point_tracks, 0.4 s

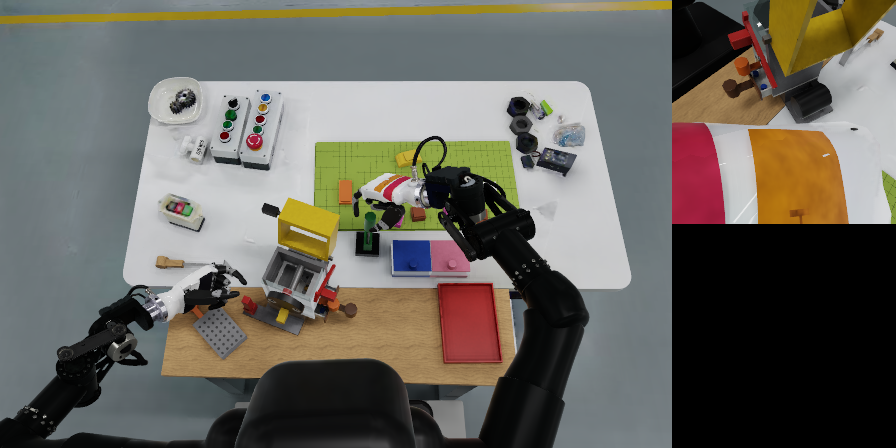R 59 -4 1113, -58 72 39, -65 -69 31, 38, tips -71 108 181, -80 174 201, -69 120 145, -87 120 134, -108 124 127. L -191 128 1070, 97 -5 -23, 19 -43 88, 35, tips -1 139 171, 4 197 183, 17 144 132, 32 153 122, 53 161 116. Camera 1207, -2 -41 -91
0: (400.6, 178.7, 1.066)
1: (373.7, 231.8, 1.104)
2: (355.2, 212.6, 1.122)
3: (-0.071, 0.108, 0.181)
4: (-0.080, 0.174, 0.201)
5: (-0.069, 0.120, 0.145)
6: (-0.087, 0.120, 0.134)
7: (-0.108, 0.124, 0.127)
10: (185.4, 289.9, 1.098)
11: (244.5, 281.2, 1.094)
12: (235.0, 295.9, 1.046)
13: (-0.001, 0.139, 0.171)
14: (0.004, 0.197, 0.183)
15: (0.017, 0.144, 0.132)
16: (0.032, 0.153, 0.122)
17: (0.053, 0.161, 0.116)

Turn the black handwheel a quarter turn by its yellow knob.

0: (400.7, 178.8, 1.066)
1: (374.7, 232.9, 1.103)
2: (354.3, 211.6, 1.123)
3: (-0.071, 0.109, 0.181)
10: (183.0, 312.8, 1.088)
11: (242.4, 296.4, 1.096)
12: (233.5, 309.0, 1.038)
